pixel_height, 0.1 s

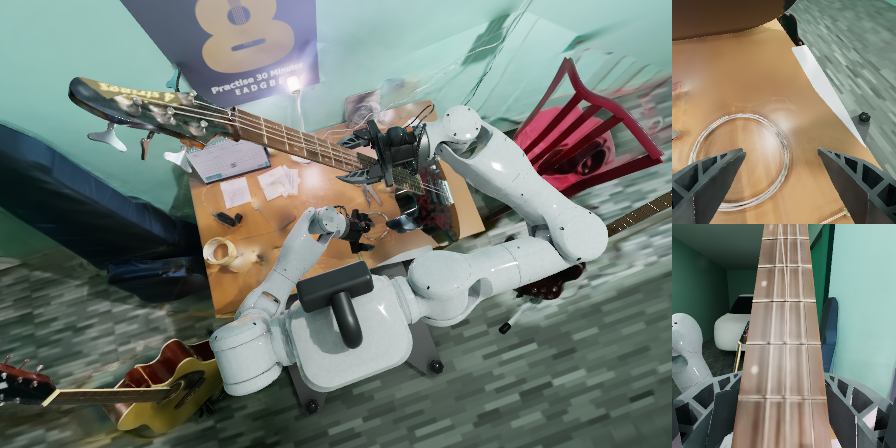R 4 689 302, -97 4 -25, -25 1 97, 53. L 118 1206 260, 68 73 -2, -4 0 -100, 66. Camera 1245, -1 97 24, 100 1 0

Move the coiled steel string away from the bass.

R341163560500501501459 L372237036500500500464
